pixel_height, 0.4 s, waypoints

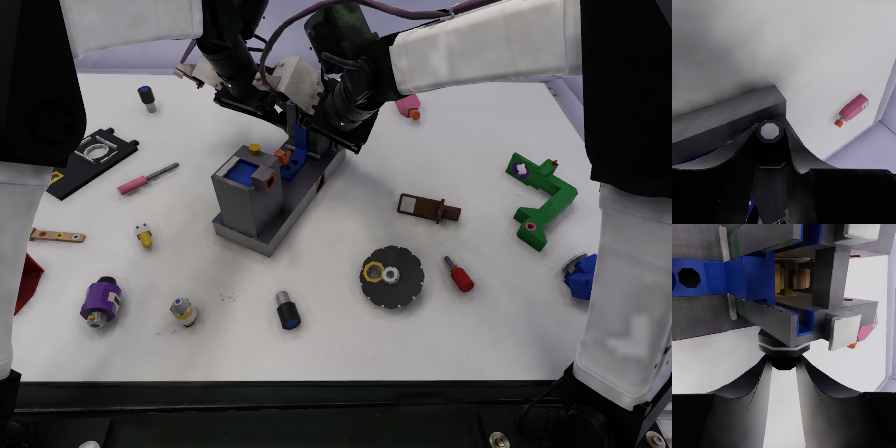R 31 399 529, -23 75 63, 37 -53 76, 24. L -84 409 591, 19 88 43, 38 -47 80, 24. Camera 483, 2 76 65, 100 -3 0

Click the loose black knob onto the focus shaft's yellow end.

R337124104506494512476 L283126065493506501476
